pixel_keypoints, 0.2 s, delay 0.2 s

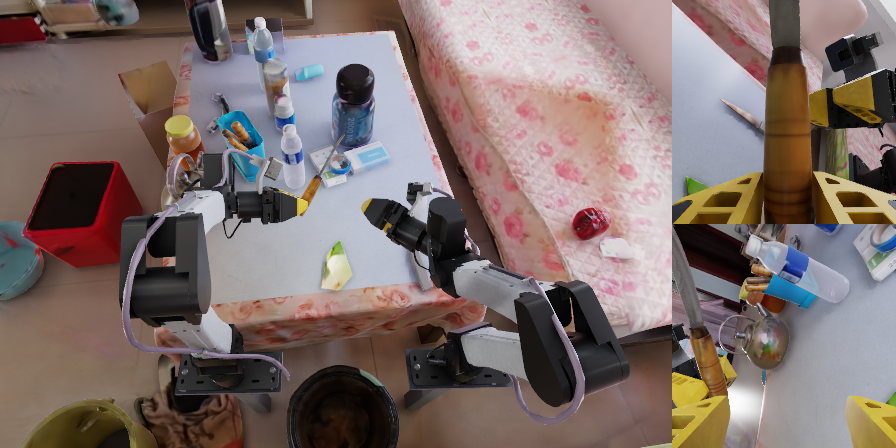R 81 -27 842, -71 -42 56, 48 30 83, 60. L -76 -44 832, 95 -4 32, 32 21 -92, 23. Camera 907, 2 -53 -85

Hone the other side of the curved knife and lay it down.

R581500507531443480536473493 L429487493486470493485473469
